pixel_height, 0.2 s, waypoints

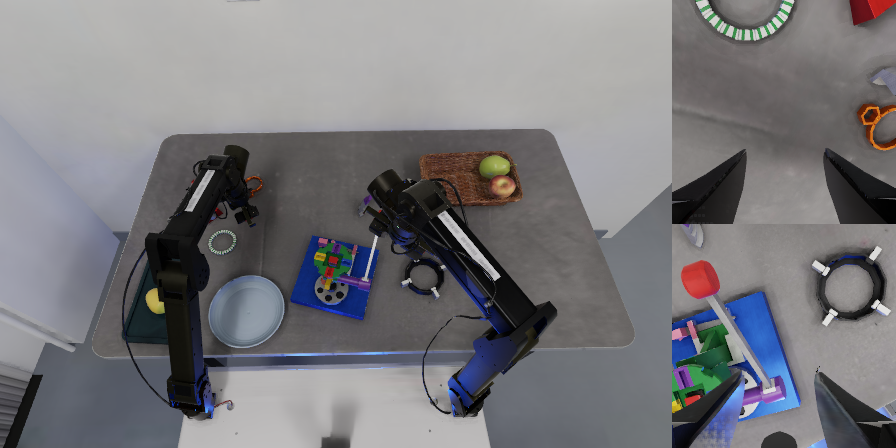R 112 729 415, 0 96 30, 81 17 -56, 43. L -276 876 611, -3 97 25, -43 -24 87, 47. Camera 986, -2 85 53, 100 3 0

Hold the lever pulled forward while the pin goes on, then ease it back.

R396234260512493491501 L238209100497487494500
